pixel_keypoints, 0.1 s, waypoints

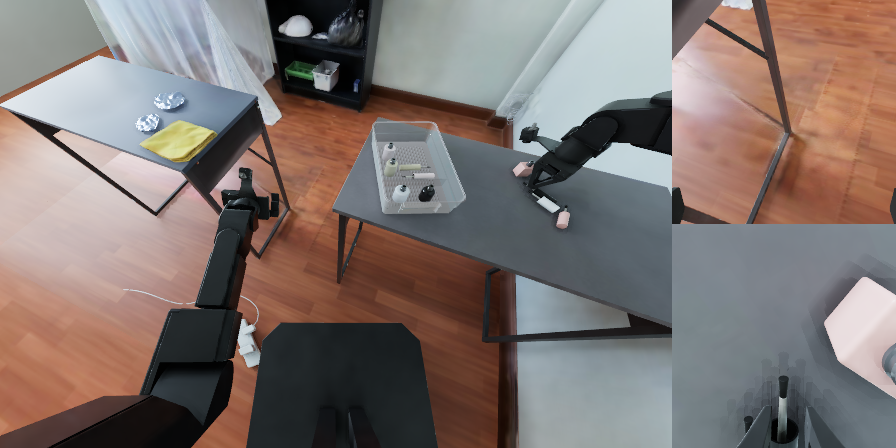R 507 -104 543, 0 51 86, 82 -49 30, 15. L -235 -85 638, -7 -48 87, 99 6 12, 99. Base. Camera 439, 1 -50 -87

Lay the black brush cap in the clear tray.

R743387509691448507700437511 B500500499
